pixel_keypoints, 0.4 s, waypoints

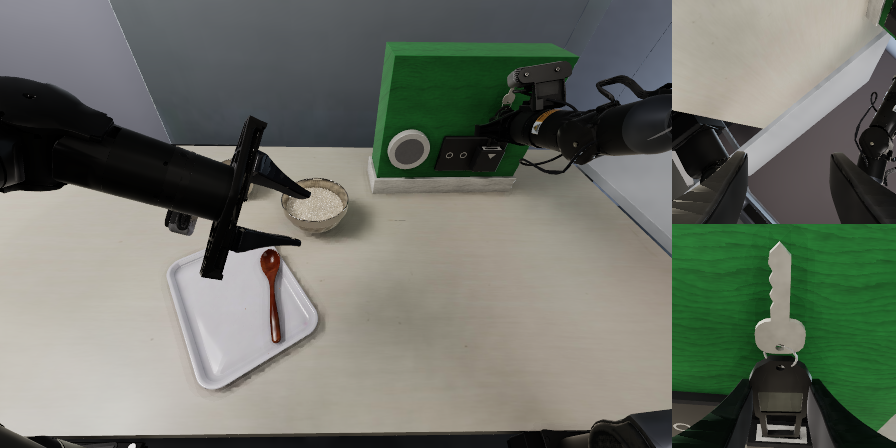R 333 -203 568, 1 -42 91, 100 -7 -4, 31. L -51 -9 324, 83 26 49, 24 -96 11, 47. Camera 459, 2 -70 -71

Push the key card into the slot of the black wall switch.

R706363511662353508673351510 L339434500463443501447534499
